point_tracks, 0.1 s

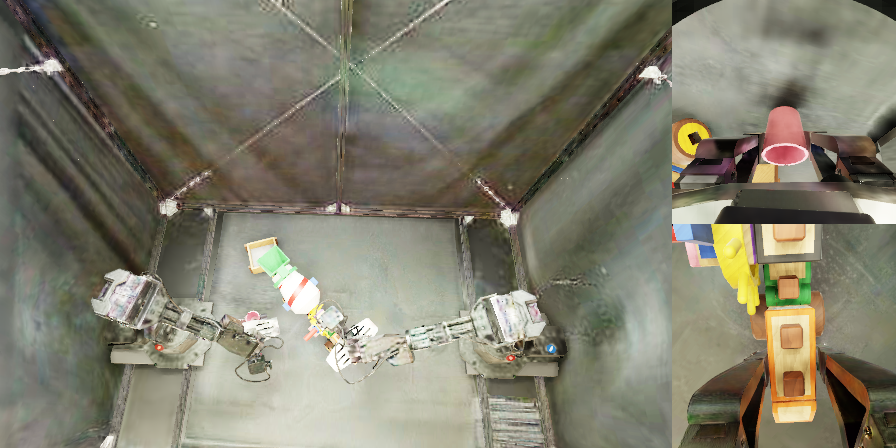R 23 329 1102, -21 20 96, 72 -63 29, 31. L -246 285 1193, -14 -5 99, -97 21 -13, 37. Camera 1244, 2 -44 -90
0: (355.5, 347.0, 0.988)
1: (337.7, 349.6, 1.095)
2: (350.8, 336.4, 1.110)
10: (251.0, 331.5, 1.074)
11: (244.3, 321.2, 1.189)
12: (263.2, 316.7, 1.197)

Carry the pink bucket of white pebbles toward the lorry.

0: (355.6, 347.1, 0.987)
1: (341.8, 345.6, 1.099)
2: (347.0, 340.4, 1.105)
10: (251.5, 331.3, 1.076)
11: (251.2, 319.2, 1.194)
12: (257.8, 317.6, 1.196)
